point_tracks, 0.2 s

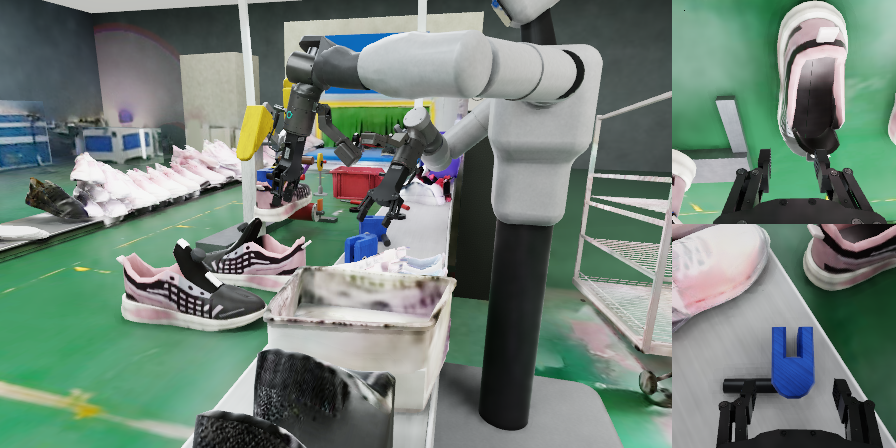R 84 -11 981, -46 85 -26, -71 -18 68, 64. L -111 -54 919, -25 91 33, -39 22 -90, 37. Camera 328, 1 -97 -25
0: (396.8, 174.8, 1.012)
1: (388.7, 222.4, 0.952)
2: (359.4, 215.8, 1.009)
10: (295.4, 142.2, 0.879)
11: (275.9, 200.6, 0.893)
12: (289.4, 196.1, 0.944)

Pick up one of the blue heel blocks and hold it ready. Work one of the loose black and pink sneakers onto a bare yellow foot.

0: (394.3, 183.7, 1.010)
1: (386.1, 232.0, 0.950)
2: (357.1, 224.9, 1.008)
10: (291.8, 154.4, 0.888)
11: (273.0, 212.2, 0.902)
12: (286.6, 207.0, 0.953)
